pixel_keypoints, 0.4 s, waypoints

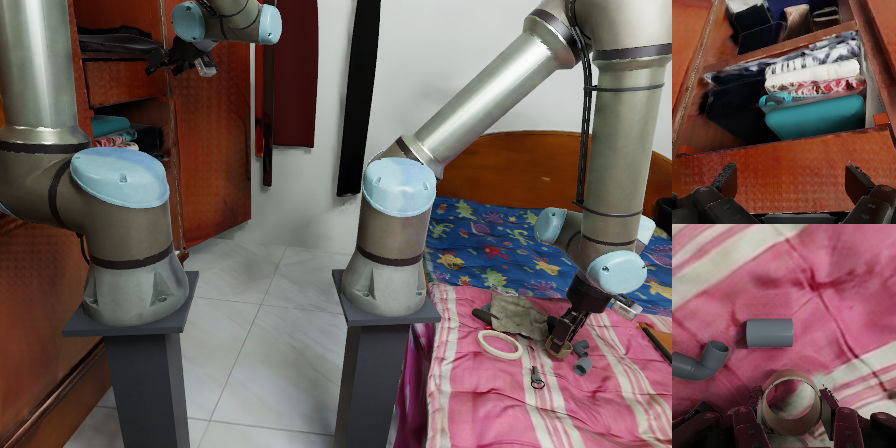R 506 270 871, -19 89 42, -77 13 -63, 49. L -482 -413 1060, -79 33 51, -41 33 -85, 88. Camera 591, 8 -91 -40

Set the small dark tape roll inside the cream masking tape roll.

R748558435723628422723637442 L352240499311277504340277497
